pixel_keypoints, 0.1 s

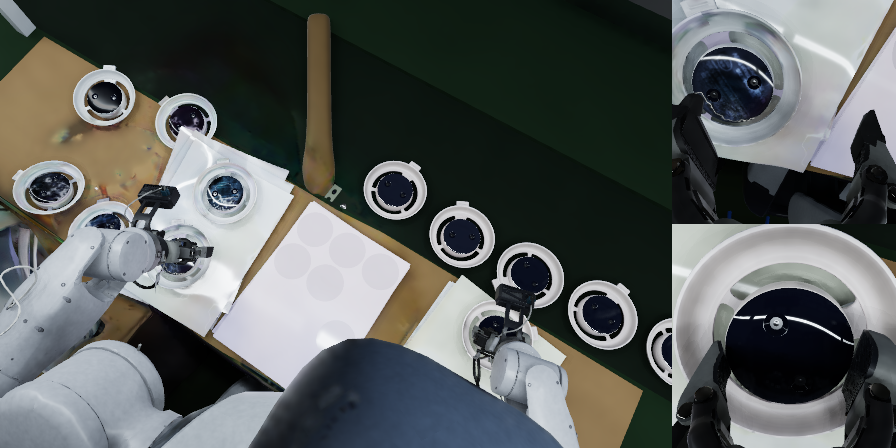R 336 236 1006, 12 -6 99, 96 28 -10, 87. L -303 50 968, 18 1 98, 98 8 -18, 96. Camera 1064, 0 -31 -95

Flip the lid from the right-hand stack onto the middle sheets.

R672695497643660496675675500 L323537498384541494329533500
